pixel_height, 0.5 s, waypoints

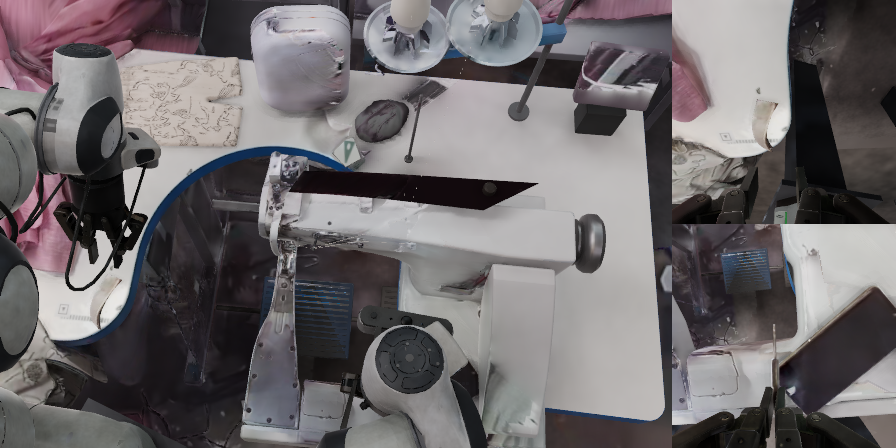R 71 1076 155, 1 100 4, 98 0 -18, 6. L -362 1084 371, -10 86 -50, 99 2 -16, 35. Camera 1200, 0 93 37, 100 0 0

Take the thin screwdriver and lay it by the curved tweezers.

R330377125505476501494 L128256139504473498499
